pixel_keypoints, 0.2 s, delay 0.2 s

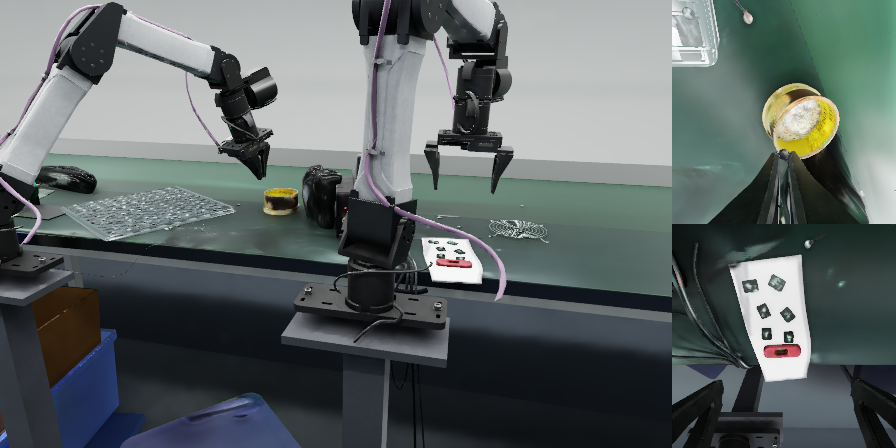R 222 -69 837, -1 95 31, 97 9 -22, 89. L -172 -115 1101, 25 82 52, 63 -54 55, 6. Camera 337, 0 -95 -32

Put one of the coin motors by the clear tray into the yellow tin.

R634335500595437501662444499 L423367530446431529441438533
